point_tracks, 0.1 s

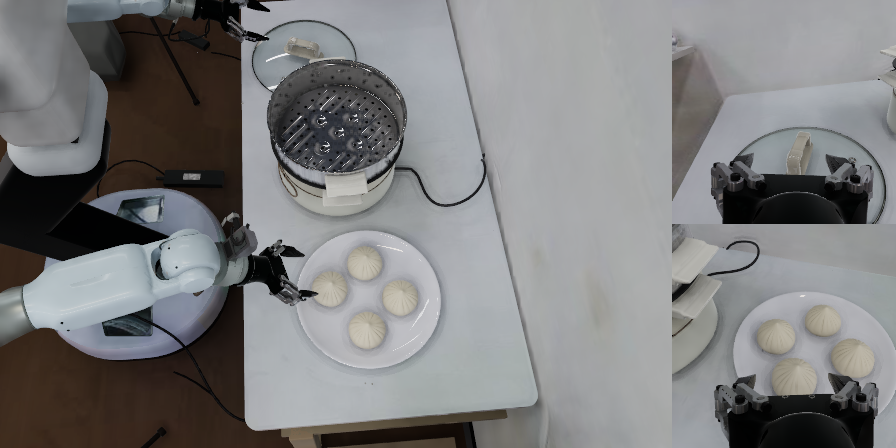R -54 103 1153, 65 14 74, 34 82 -45, 90. L -176 -514 1461, 91 12 39, 2 94 -35, 90. Camera 1190, 0 -45 -89
0: (265.3, 269.8, 1.064)
1: (301.0, 251.8, 1.178)
2: (318.1, 298.5, 1.128)
10: (221.6, 12.1, 1.415)
11: (267.3, 42.3, 1.442)
12: (268.3, 7.5, 1.480)

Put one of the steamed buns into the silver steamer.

0: (278.7, 273.7, 1.072)
1: (305.5, 259.7, 1.195)
2: (321.9, 306.8, 1.148)
